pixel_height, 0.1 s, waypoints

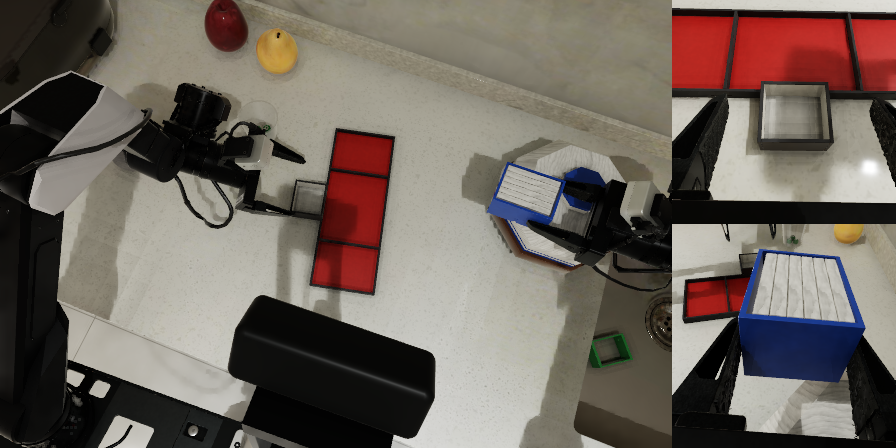R 279 599 200, -89 20 42, 43 1 90, 58. L -61 712 268, 89 43 -14, -16 0 -99, 85. Camera 781, 1 96 28, 100 -1 0

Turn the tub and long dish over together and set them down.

R544206183501499499486 L303193041501500499501
